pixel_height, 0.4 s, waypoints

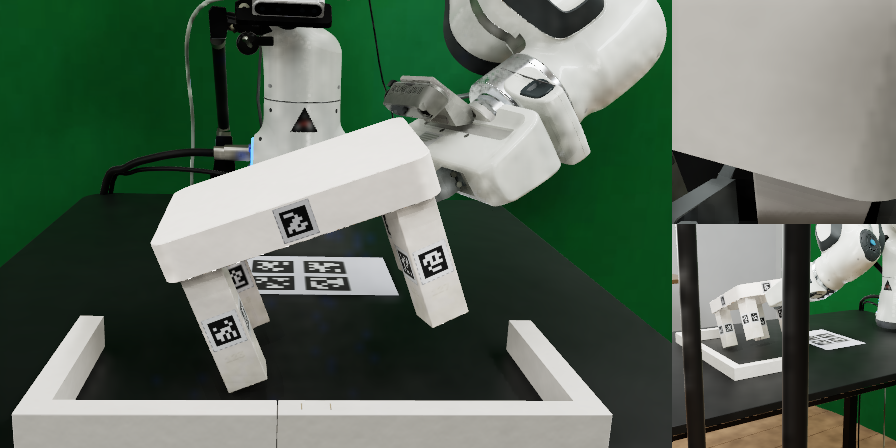R 61 140 678, -79 53 -30, -34 3 94, 31. Camera 276, 1 24 97, 100 -3 0

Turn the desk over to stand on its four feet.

R405242097490497533469
